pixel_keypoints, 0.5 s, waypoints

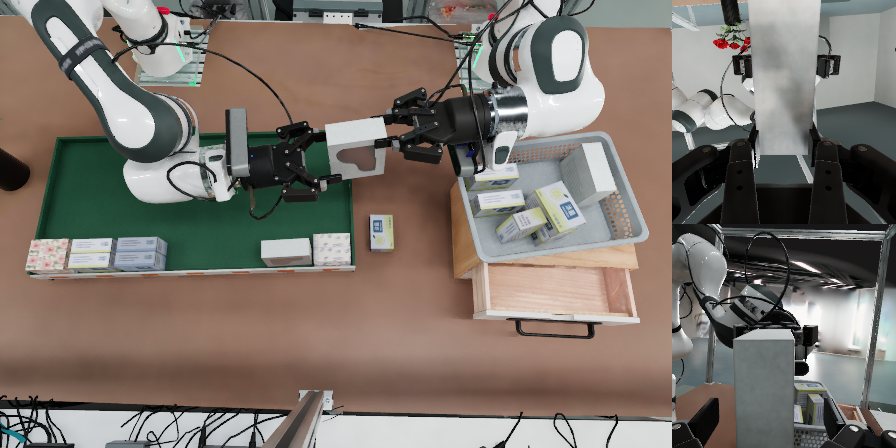R 6 -119 697, 99 -14 -1, 13 91 -40, 88. L 70 -151 655, -99 14 0, 13 90 -41, 40. Camera 1071, 0 -32 -95

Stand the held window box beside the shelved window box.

R435410499498358502507437498 L614349502544371515541356490
